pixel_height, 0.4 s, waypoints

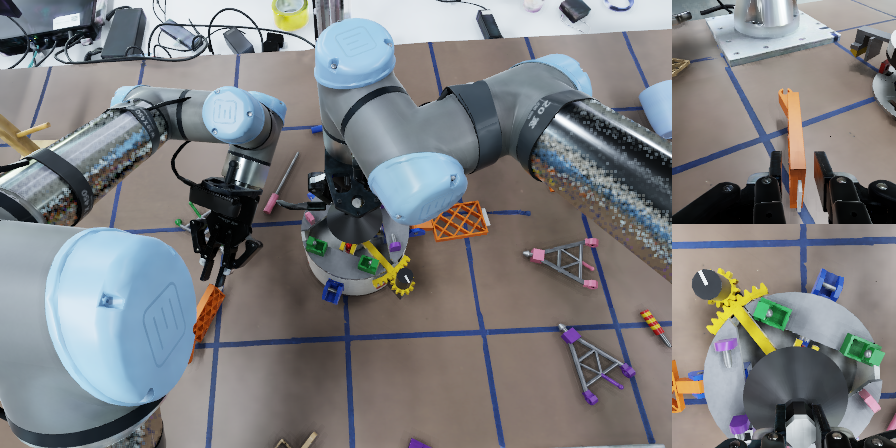R 4 609 313, 0 100 1, -100 0 -3, 21. L -247 723 237, -34 47 -81, -93 0 38, 26. Camera 803, -4 91 42, 100 4 0

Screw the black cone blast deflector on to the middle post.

R355208187500500500479 L213277080500500500499
